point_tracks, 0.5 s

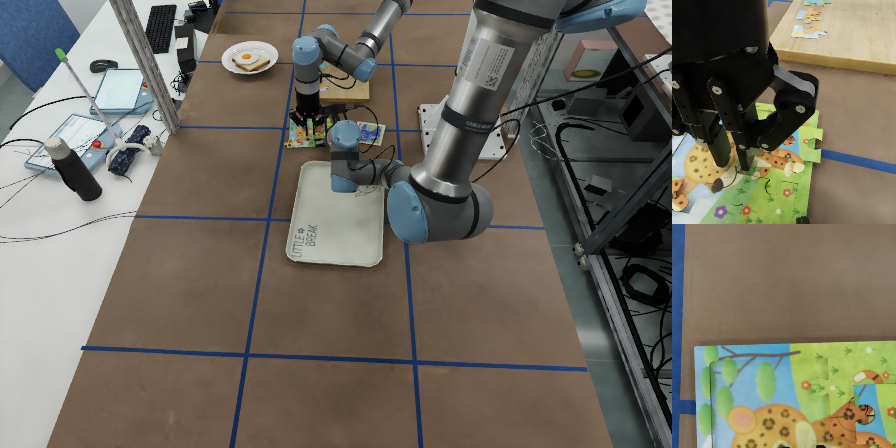R -88 -321 1426, 1 58 81, 100 -1 0, 21. L -17 -277 1392, -15 -13 98, 98 -18 12, 0. Camera 984, -1 -59 -81
0: (308.3, 102.4, 1.329)
1: (304.6, 131.1, 1.426)
2: (316.4, 131.0, 1.426)
10: (336.3, 139.2, 1.274)
11: (333.9, 141.3, 1.393)
12: (328.1, 142.2, 1.391)

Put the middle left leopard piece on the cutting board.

0: (308.3, 102.6, 1.331)
1: (304.6, 131.2, 1.429)
2: (316.4, 131.0, 1.428)
10: (336.4, 139.8, 1.275)
11: (334.1, 142.1, 1.394)
12: (328.3, 143.1, 1.391)
